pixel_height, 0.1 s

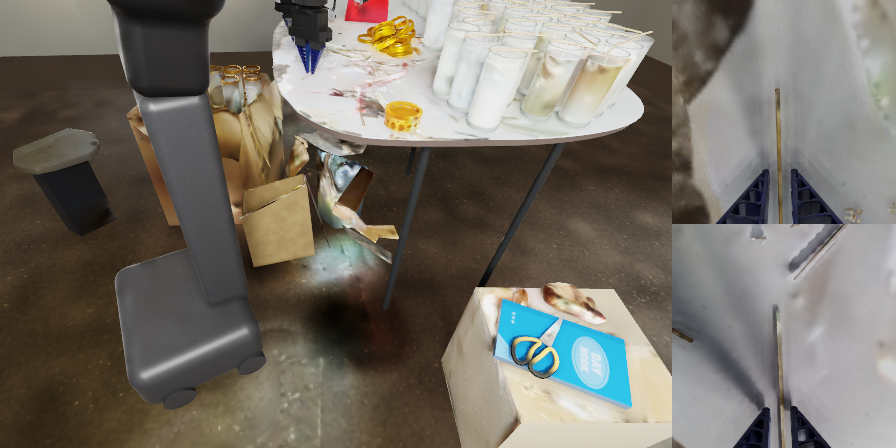R -52 375 1001, 2 100 5, 88 0 -48, 14. L -113 375 1269, 0 100 7, 100 0 -1, 15. Camera 387, 3 69 72, 100 -5 0

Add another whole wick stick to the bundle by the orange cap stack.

R311070012500500500486 L296039010500501501485
